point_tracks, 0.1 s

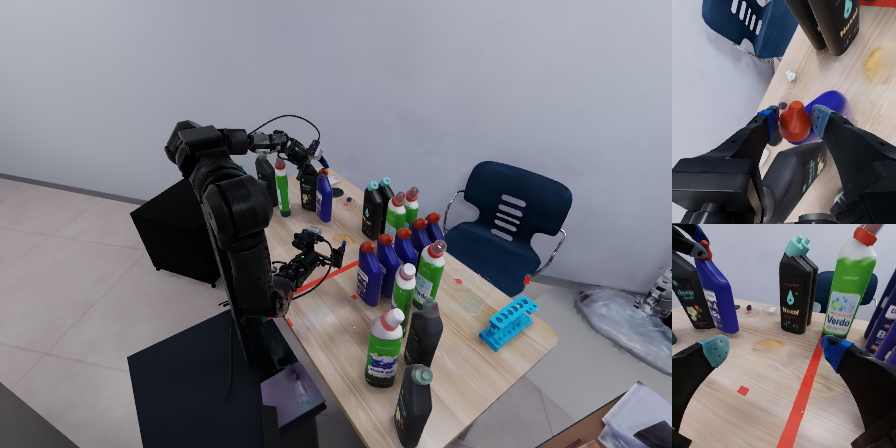R -17 41 1024, 53 -51 68, 85 32 -42, 93. L -39 -190 1195, 77 44 46, -33 90 -29, 32. Camera 784, 0 -80 -60
0: (307.8, 259.8, 0.943)
1: (315.5, 231.4, 1.048)
2: (346.2, 243.6, 1.001)
10: (297.9, 153.8, 1.139)
11: (322.7, 177.8, 1.187)
12: (327.7, 165.5, 1.202)

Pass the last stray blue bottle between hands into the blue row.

0: (307.8, 259.9, 0.943)
1: (315.4, 231.4, 1.048)
2: (346.3, 243.7, 1.000)
10: (298.8, 151.3, 1.134)
11: (326.3, 170.6, 1.183)
12: (328.1, 165.8, 1.189)
